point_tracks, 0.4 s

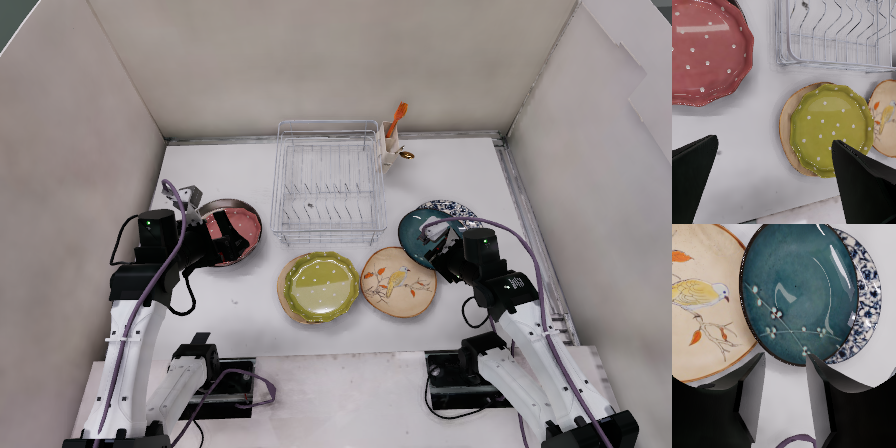R 259 77 904, -27 -26 93, 68 -73 -1, 35. L -239 46 832, 29 -32 90, 92 -17 -36, 90. Camera 968, -1 -52 -86
0: (476.7, 276.1, 0.793)
1: (437.9, 265.0, 0.904)
2: (453.7, 248.0, 0.904)
10: (190.6, 268.4, 0.723)
11: (246.9, 241.1, 0.812)
12: (205.5, 248.8, 0.851)

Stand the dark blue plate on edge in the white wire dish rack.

0: (478.7, 292.7, 0.819)
1: (451.6, 279.3, 0.940)
2: (456.4, 259.0, 0.924)
